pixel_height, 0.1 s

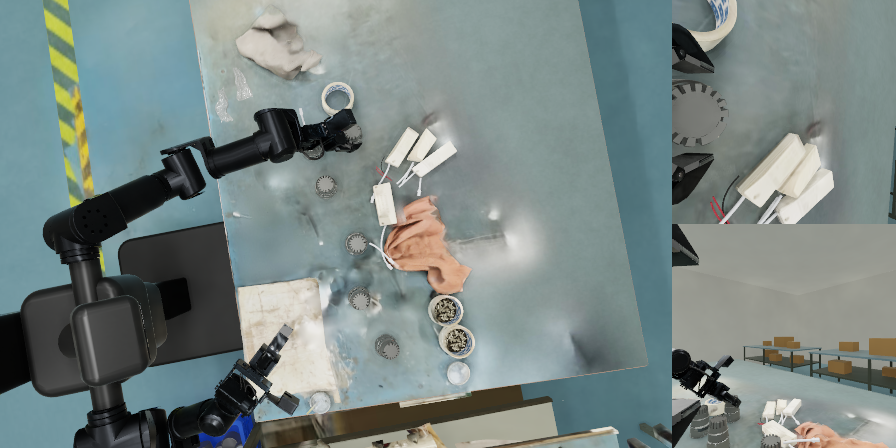R -110 1119 -192, 60 0 80, 0 100 0, 107. L 50 1402 335, 67 70 25, 36 -1 -93, 74. Camera 1464, 0 100 4, 100 0 0

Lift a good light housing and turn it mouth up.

R290326345500500500500 L353133059500500501501
